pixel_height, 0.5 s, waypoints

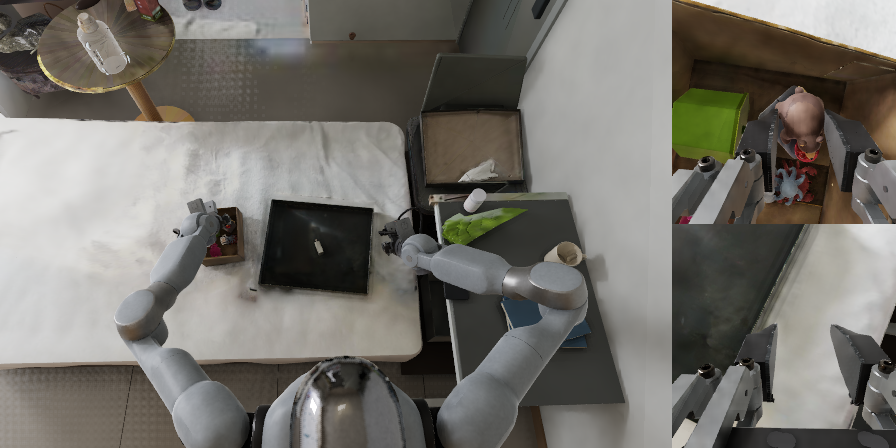R 192 1297 516, -14 89 44, 93 -3 36, 37. L -395 1369 626, 1 87 49, 93 -19 30, 31. Camera 1451, 1 91 41, 100 -1 0

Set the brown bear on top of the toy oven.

R389242154500500500501 L225221081500500500520
